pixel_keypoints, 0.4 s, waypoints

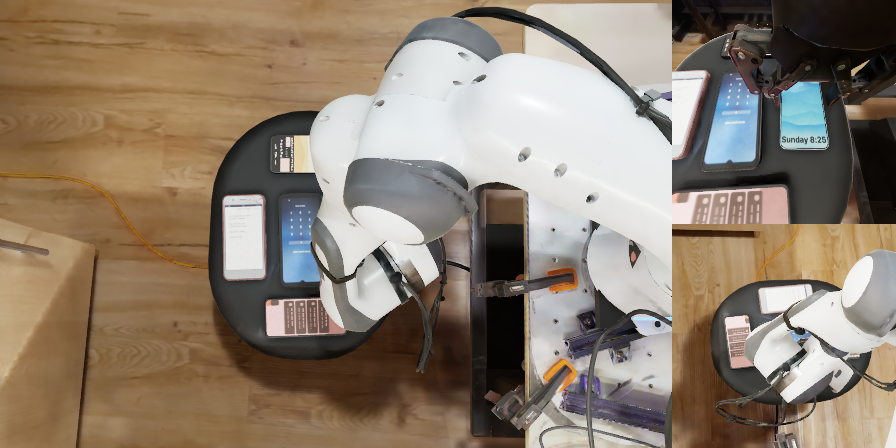R 46 13 1323, 0 12 99, 100 1 0, 82. Camera 856, 0 -12 -99

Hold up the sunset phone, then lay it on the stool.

R523482457490502460552488461
